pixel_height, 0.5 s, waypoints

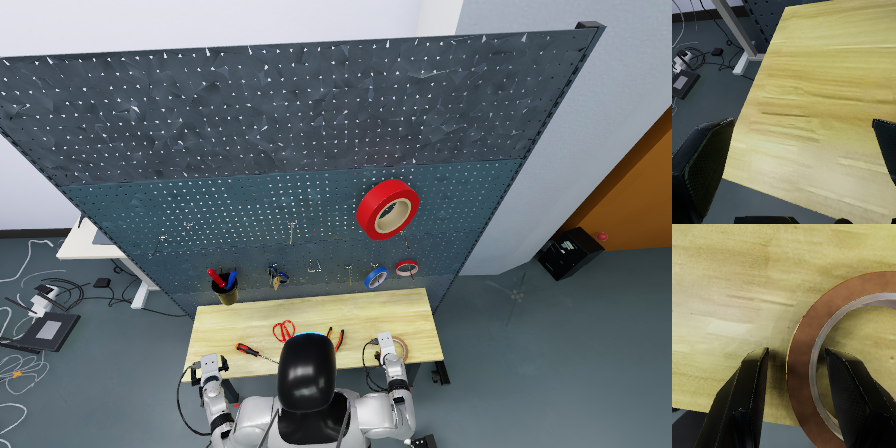R 158 1185 339, -11 86 51, 98 1 21, 33. L -466 1110 291, -47 48 74, 88 32 35, 82. Camera 1198, -1 77 63, 100 1 0

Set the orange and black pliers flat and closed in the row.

R386354063501491493540 L208361088
